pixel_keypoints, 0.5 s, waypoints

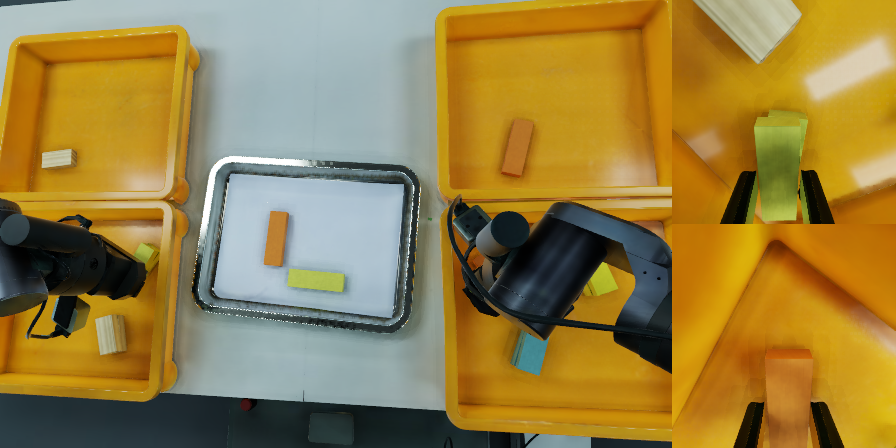R 242 82 668, 16 17 97, 82 -57 -4, 28. L -336 74 743, 16 16 97, -85 -48 22, 28. Camera 720, -15 -17 -97

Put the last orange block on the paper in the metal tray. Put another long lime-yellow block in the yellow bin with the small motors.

R684575479658589482669576484 L243559490291563487300572495
